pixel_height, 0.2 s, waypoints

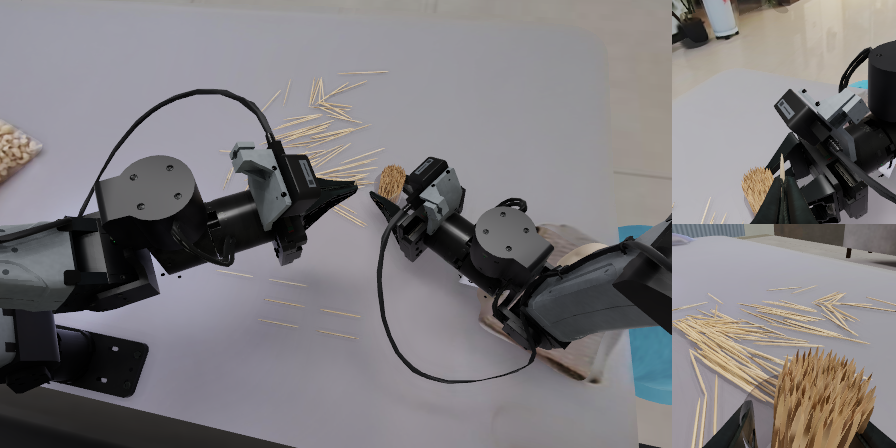R 23 512 248, -69 14 71, 72 0 70, 38. L -29 393 192, 90 22 38, 36 12 -93, 2. Camera 550, -9 93 36, 100 10 0

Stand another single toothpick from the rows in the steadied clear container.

R389191036498500498493 L354173153496494483499
